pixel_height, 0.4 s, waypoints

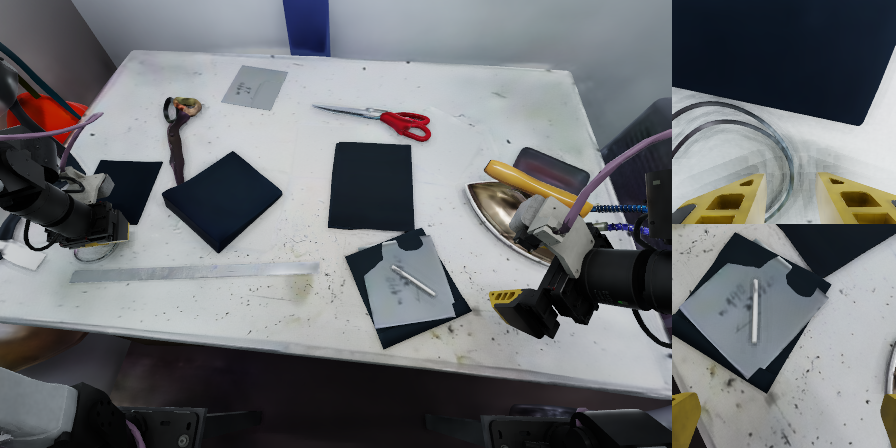R 227 403 154, -45 80 41, 61 -6 79, 94. L -432 538 271, -2 99 14, 98 -1 20, 25. Camera 555, -2 88 48, 100 2 0

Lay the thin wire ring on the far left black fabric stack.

R516268152500500500501 L113239013500500500499
